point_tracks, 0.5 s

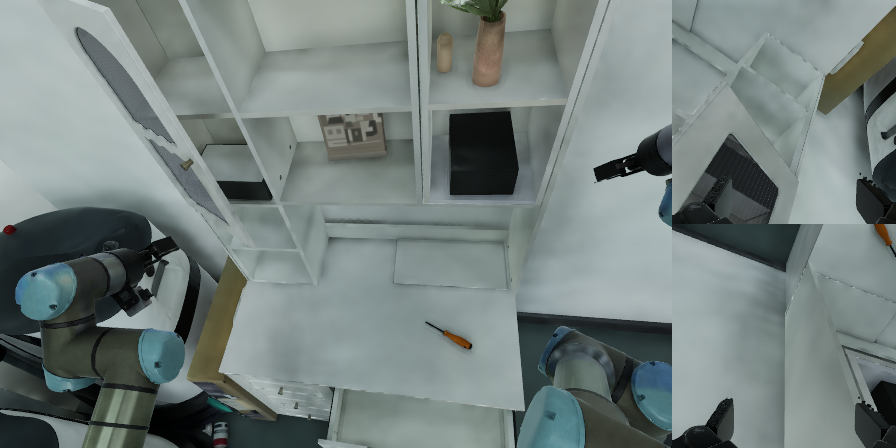R 575 -107 843, 8 12 99, -97 25 5, 87. L -387 71 909, 12 -10 99, -82 54 16, 88. Camera 1388, -18 -58 -79
0: (659.8, 154.6, 0.724)
1: (645.8, 164.3, 0.840)
2: (592.8, 178.1, 0.845)
10: (125.0, 267.7, 0.790)
11: (140.9, 269.6, 0.917)
12: (178.1, 243.5, 0.900)

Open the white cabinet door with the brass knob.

10: (136.6, 243.4, 0.797)
11: (165.1, 234.7, 0.928)
12: (177.1, 196.9, 0.875)
